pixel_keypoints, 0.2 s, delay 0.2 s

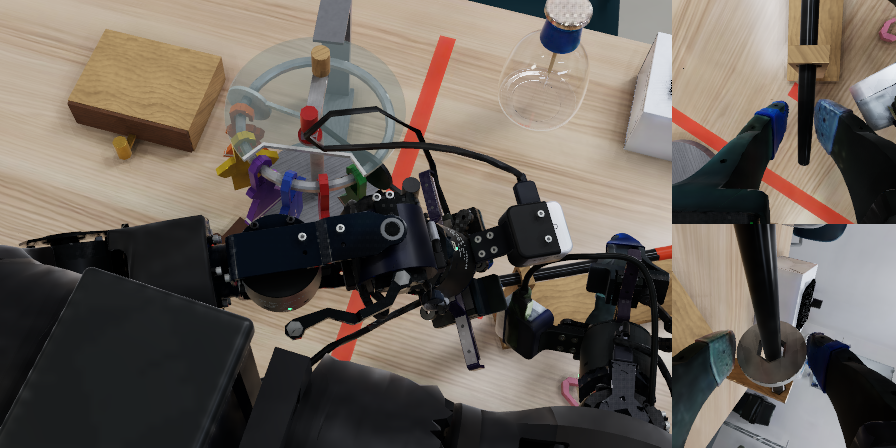R 257 33 761, 25 -65 71, -6 -75 -66, 43. L 134 48 742, 50 17 85, 20 93 -31, 18. Camera 800, 0 -45 -89

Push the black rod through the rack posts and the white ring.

R778704500778564481781541518 L598556499657610500647556498
